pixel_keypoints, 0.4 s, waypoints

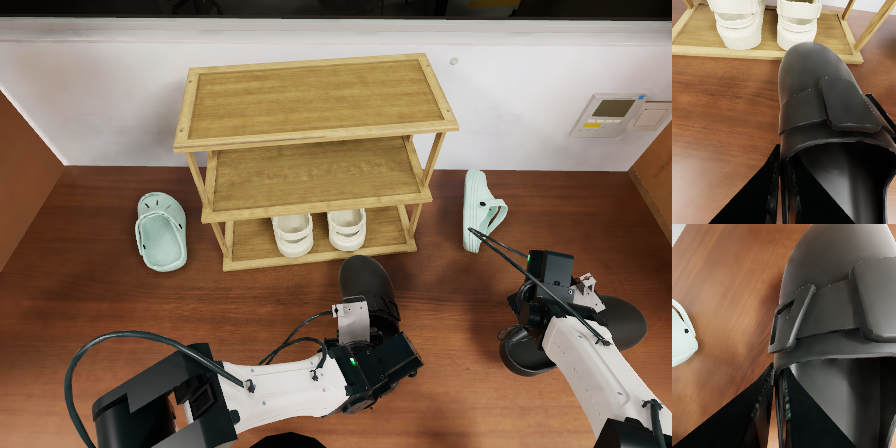R 391 175 732, 47 20 86, 39 83 -40, 9. L 29 209 743, -3 -18 98, 99 -11 1, 6. Camera 786, 0 -59 -80

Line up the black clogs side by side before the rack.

R702637500699629498706644503 L518715507516664506507666506
